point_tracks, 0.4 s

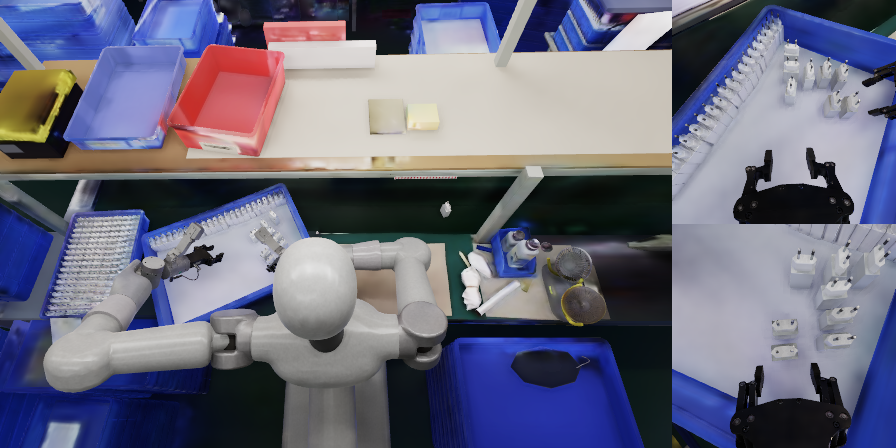R -222 136 1323, -41 7 91, 65 -68 34, 57. L -430 100 1269, 43 -18 88, 81 50 -29, 42. Camera 1313, -2 -46 -89
0: (285.2, 261.7, 1.214)
1: (268.6, 268.2, 1.310)
2: (283.3, 253.3, 1.336)
10: (187.9, 261.5, 1.162)
11: (221.1, 256.7, 1.260)
12: (208.7, 247.6, 1.278)

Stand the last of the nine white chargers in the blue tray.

0: (304.0, 253.2, 1.196)
1: (286.4, 257.1, 1.296)
2: (303.6, 244.5, 1.319)
10: (187.9, 261.4, 1.162)
11: (221.1, 256.7, 1.259)
12: (208.6, 247.5, 1.278)
